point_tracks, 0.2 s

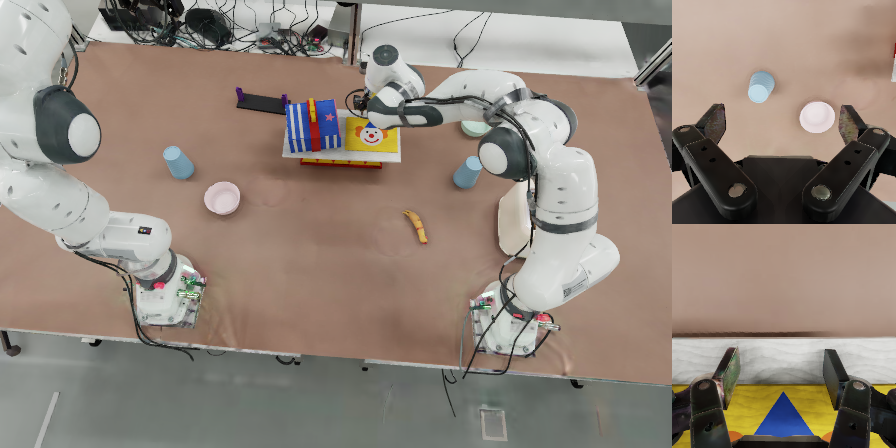R 129 -394 1339, -1 15 99, 100 6 0, 61. L -448 -506 966, -4 41 91, 99 15 -2, 85. Camera 1190, 2 -40 -92
0: (375.9, 96.8, 1.220)
1: (360.9, 112.5, 1.339)
2: (383.5, 113.8, 1.339)
10: (140.9, -20.4, 0.856)
11: (181.1, 29.3, 0.965)
12: (141.0, 23.8, 0.967)

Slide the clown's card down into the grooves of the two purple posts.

0: (376.2, 100.5, 1.217)
1: (361.2, 116.0, 1.336)
2: (383.6, 117.3, 1.336)
